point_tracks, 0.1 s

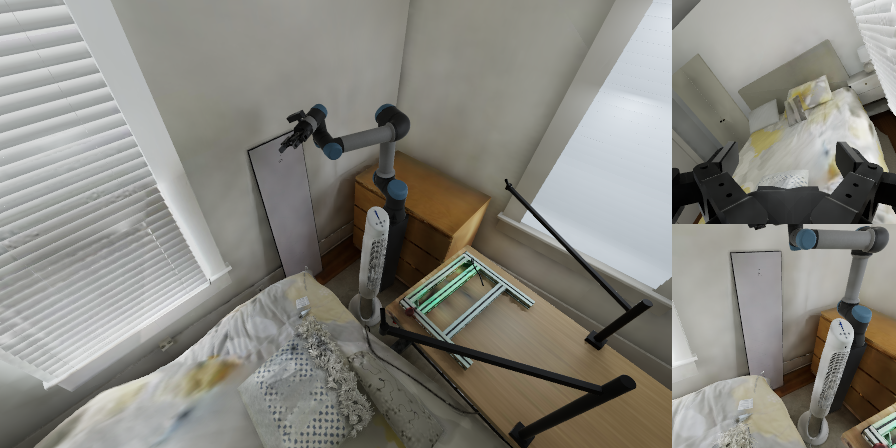R -204 -316 1310, -44 73 -52, -73 4 68, 85. Camera 2120, 0 -70 -72
0: (301.9, 132.2, 1.372)
1: (295.6, 146.1, 1.274)
2: (279.9, 151.2, 1.346)

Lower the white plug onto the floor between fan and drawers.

0: (290.2, 161.7, 1.371)
1: (283.3, 181.8, 1.288)
2: (270.6, 184.1, 1.367)
